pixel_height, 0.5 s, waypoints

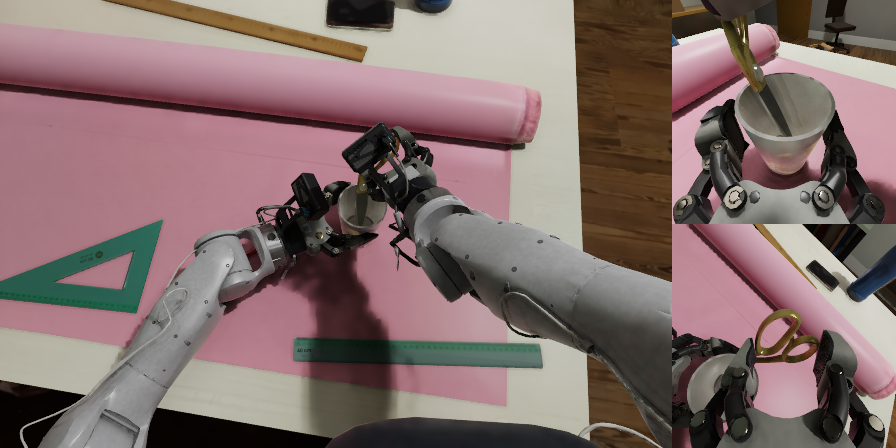R 71 667 412, -37 38 85, 79 -36 50, 66. L 44 771 354, 90 7 42, 42 0 -91, 86. Camera 855, 0 92 39, 100 0 0

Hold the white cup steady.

R380157173500500500484 L362212083500500500489
